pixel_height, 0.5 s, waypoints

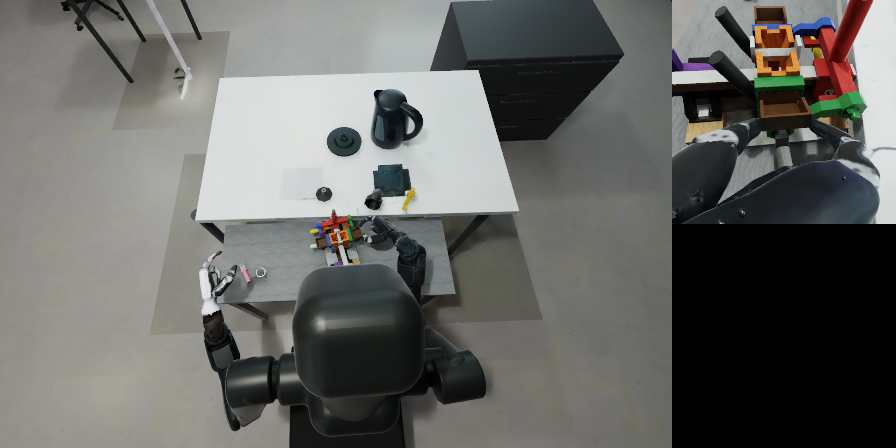R 78 1057 426, -79 61 -6, -13 -7 99, 38, tips -1 95 168, -4 155 182, -10 98 117, -31 99 119, -48 100 120. L -359 932 281, 69 -2 73, -67 -42 62, 53, tips -7 102 160, -6 177 167, 8 110 110, 33 113 109, 41 114 111. Camera 1092, -1 92 40, 100 2 0

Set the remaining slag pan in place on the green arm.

R361232040500499499462t500500500i500500500 L227261161500500500497t500500500i500500500
